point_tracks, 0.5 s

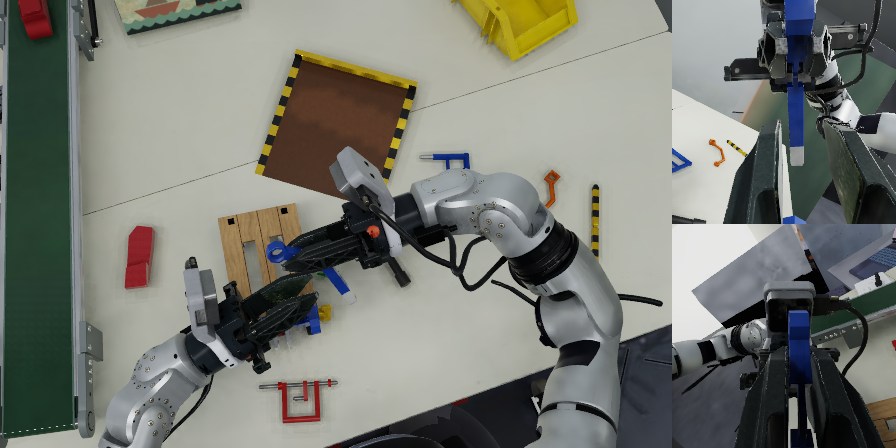R -43 34 721, -95 32 -3, -24 -61 76, 10. L -32 66 748, 84 -52 -12, 26 59 -76, 23. Camera 947, 0 -34 -94
0: (408.2, 218.4, 0.725)
1: (294.5, 268.6, 0.710)
2: (288.6, 248.9, 0.732)
10: (206.5, 350.1, 0.763)
11: (309.6, 304.6, 0.732)
12: (299.9, 276.1, 0.765)

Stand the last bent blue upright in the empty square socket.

0: (408.3, 217.5, 0.723)
1: (293.2, 264.3, 0.710)
2: (289.1, 250.9, 0.725)
10: (206.6, 349.7, 0.763)
11: (309.6, 303.9, 0.732)
12: (300.2, 276.2, 0.764)
